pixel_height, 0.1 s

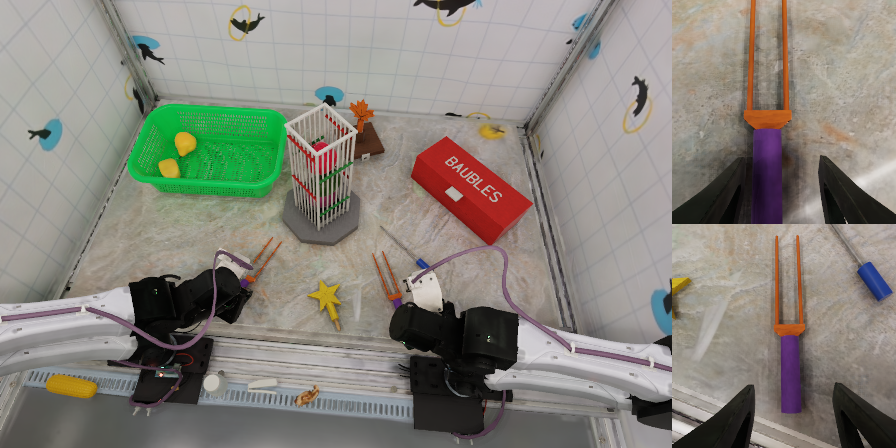R 170 744 250, -16 80 57, 96 0 27, 44. L -191 800 315, 31 79 53, 87 -2 -48, 41. Camera 829, 2 85 52, 100 -2 0

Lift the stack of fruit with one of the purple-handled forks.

R411311085500500500499 L238292019499499503499
